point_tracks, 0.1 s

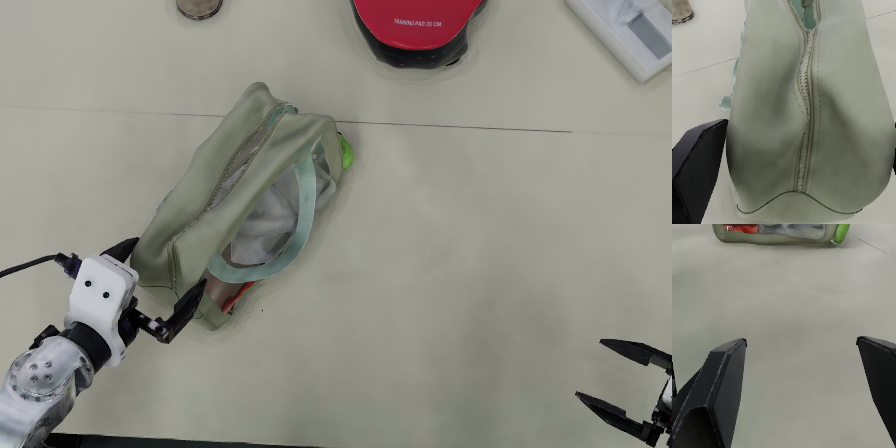R 267 151 852, -84 -37 39, 49 -83 27, 55. L -170 42 840, 50 -59 63, 84 50 -21, 78. Camera 953, 0 -31 -95
0: (718.2, 426.8, 0.805)
1: (582.9, 405.1, 0.842)
2: (612.3, 340.7, 0.862)
10: (84.1, 347.8, 0.764)
11: (206.4, 291.3, 0.830)
12: (128.0, 241.8, 0.850)

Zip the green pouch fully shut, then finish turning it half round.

0: (720.6, 431.5, 0.805)
1: (584.8, 409.9, 0.842)
2: (614.8, 344.7, 0.864)
10: (83.5, 340.8, 0.765)
11: (168.4, 257.8, 0.843)
12: (115.6, 240.8, 0.849)
